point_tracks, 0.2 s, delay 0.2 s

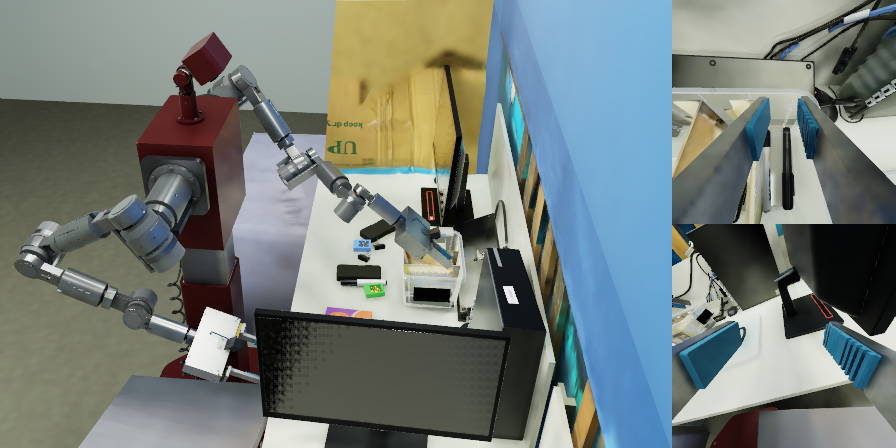R -159 309 1587, 93 35 13, -22 78 -58, 74. L 298 97 1919, 76 61 22, -13 48 -87, 25. Camera 1314, 0 -83 -56
0: (213.3, 344.9, 1.572)
1: (270.1, 344.2, 1.615)
2: (258.5, 382.0, 1.560)
10: (413.7, 233.1, 1.892)
11: (446.7, 264.4, 1.899)
12: (446.7, 255.7, 1.938)

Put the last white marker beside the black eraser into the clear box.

10: (397.8, 231.8, 1.884)
11: (428.8, 264.7, 1.898)
12: (429.0, 255.8, 1.936)
